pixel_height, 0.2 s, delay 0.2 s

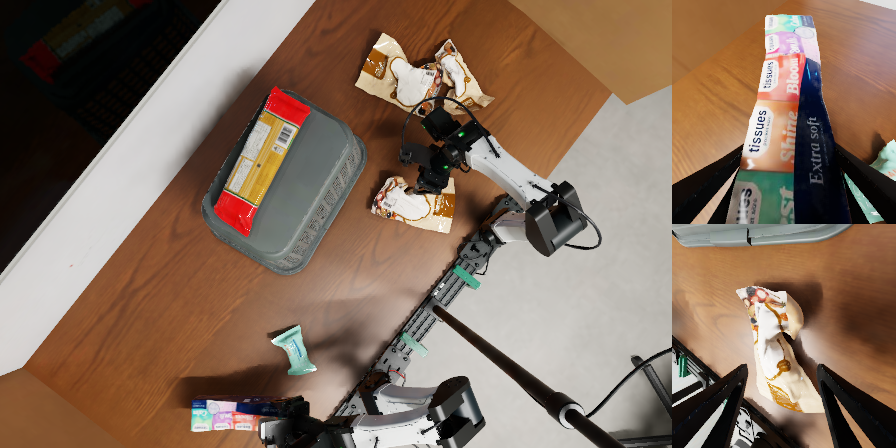R 220 1186 154, -34 89 -32, 27 41 87, 66. L -147 1163 -433, -73 68 -1, 1 3 100, 67. Camera 1275, 0 100 4, 100 0 0

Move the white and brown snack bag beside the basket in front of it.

R424172091504520507501 L271419190497533509460
